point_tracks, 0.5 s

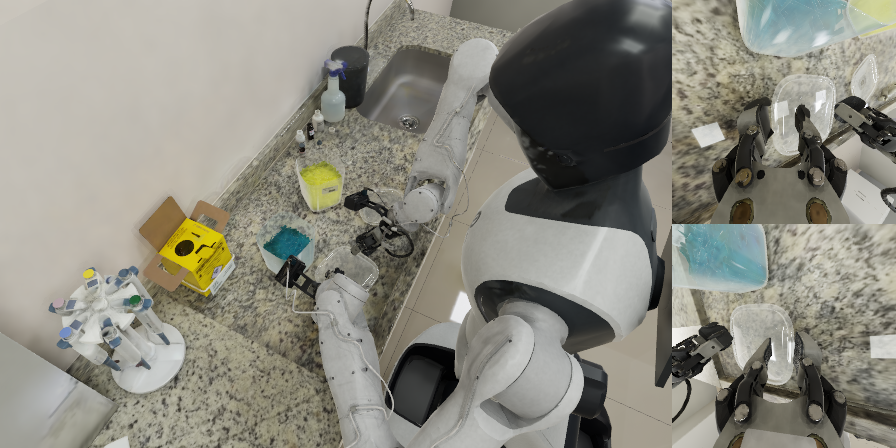R 56 67 1115, -63 47 62, 56 -28 78, 30. L -25 146 1052, -14 -4 99, 54 -84 4, 32. Camera 996, 0 -60 -80
0: (389.7, 228.4, 1.041)
1: (352.4, 252.6, 1.095)
2: (362.2, 246.4, 1.134)
10: (332.2, 292.2, 0.934)
11: (331.5, 273.8, 1.053)
12: (320.3, 291.4, 1.051)

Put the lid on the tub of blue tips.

0: (388.1, 199.4, 0.957)
1: (347.3, 227.0, 1.010)
2: (357.9, 221.4, 1.050)
10: (326.2, 264.8, 0.853)
11: (326.2, 248.1, 0.972)
12: (314.2, 266.4, 0.971)
